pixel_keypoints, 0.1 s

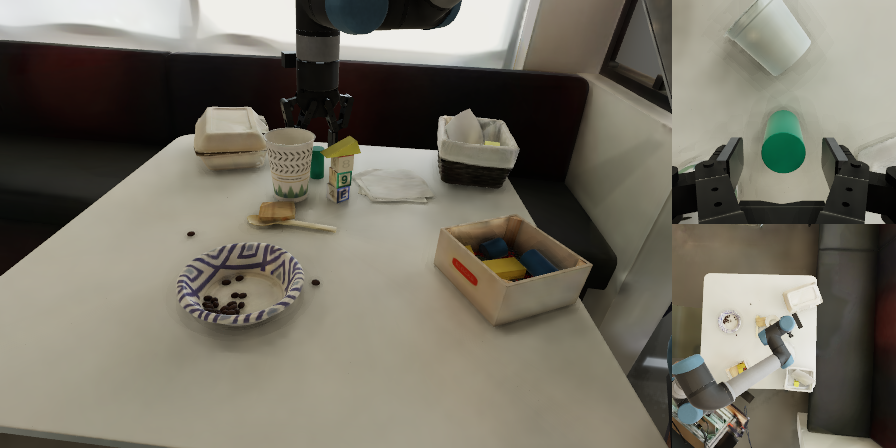R -37 -156 793, -3 85 53, 93 -17 32, 50. Camera 355, 3 -85 -52

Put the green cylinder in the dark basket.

R483289504463386503500380505
